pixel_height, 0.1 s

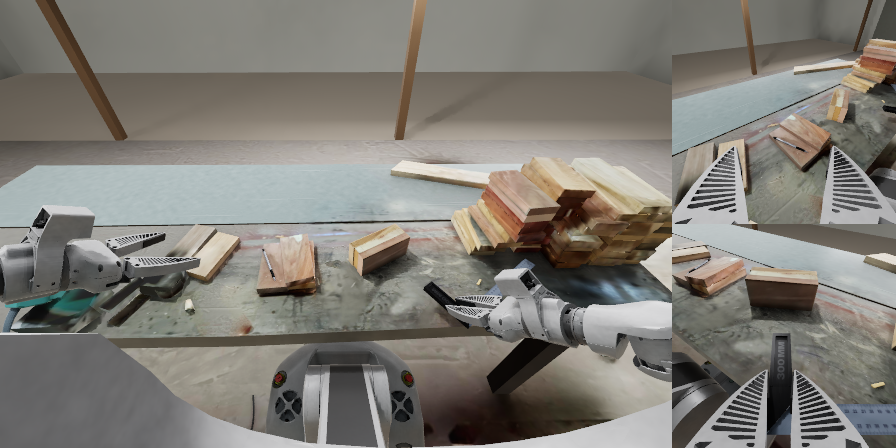R 293 592 362, -41 71 58, 81 -2 59, 29. L -334 416 387, 49 53 69, 82 0 -57, 116. Base. Camera 668, 0 67 75, 100 0 0

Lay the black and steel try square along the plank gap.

R459304093499500500471 L177249252500500500501 B500500500
